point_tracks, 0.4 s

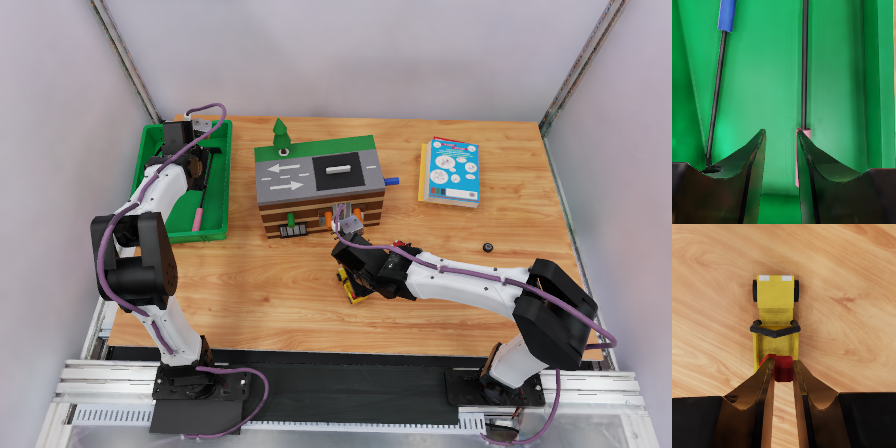R 49 126 954, -25 -1 97, 89 -39 23, 15. L -353 -108 1045, -20 -17 97, 96 16 23, 20. Camera 960, 0 -51 -86
0: (376.2, 288.8, 0.838)
1: (351.0, 283.9, 0.950)
2: (364.7, 277.3, 0.958)
10: (184.9, 183.7, 0.930)
11: (200.3, 181.5, 1.050)
12: (183.4, 178.6, 1.041)

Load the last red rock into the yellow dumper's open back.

0: (375.9, 288.1, 0.838)
1: (353.5, 279.4, 0.952)
2: (361.4, 275.8, 0.956)
10: (184.9, 183.7, 0.930)
11: (200.4, 181.6, 1.050)
12: (183.2, 178.5, 1.041)
